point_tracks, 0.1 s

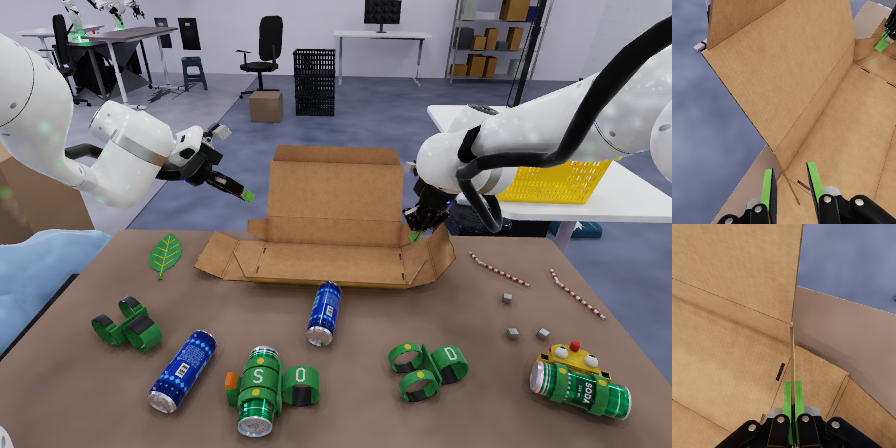R 196 28 939, -26 70 66, 92 -3 40, 4. L -225 -70 935, 68 41 61, 59 20 -79, 34. Camera 595, 1 -84 -54
0: (435.5, 199.5, 0.859)
1: (410.5, 235.5, 0.934)
2: (418.4, 235.1, 0.944)
10: (202.3, 171.8, 0.862)
11: (249.9, 197.3, 0.914)
12: (241.3, 194.2, 0.956)

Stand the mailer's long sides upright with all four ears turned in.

0: (436.2, 205.3, 0.845)
1: (411.0, 237.8, 0.930)
2: (417.8, 237.0, 0.937)
10: (200.6, 162.8, 0.881)
11: (246.5, 191.5, 0.912)
12: (242.7, 188.1, 0.960)
